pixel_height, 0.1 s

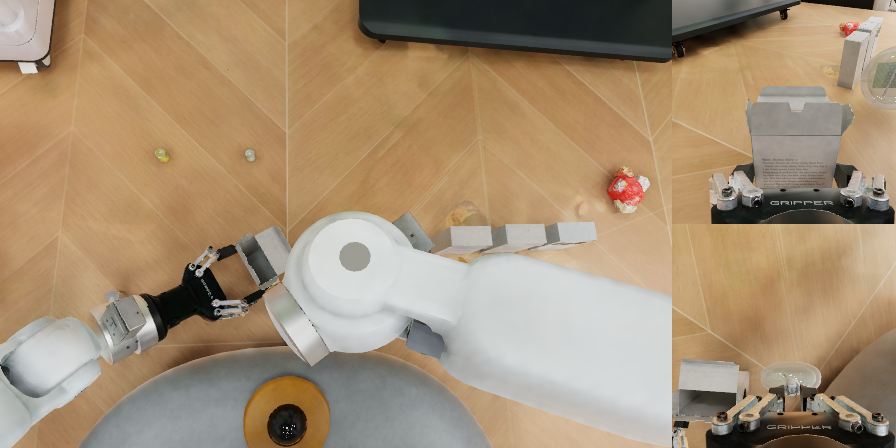R 44 581 24, 0 100 -1, 58 -1 -81, 14. L -50 698 82, 74 50 45, 53 -1 -85, 74. Camera 776, 11 97 22, 99 -11 0

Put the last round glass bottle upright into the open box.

R307300202501503501495 L258267069500500500496
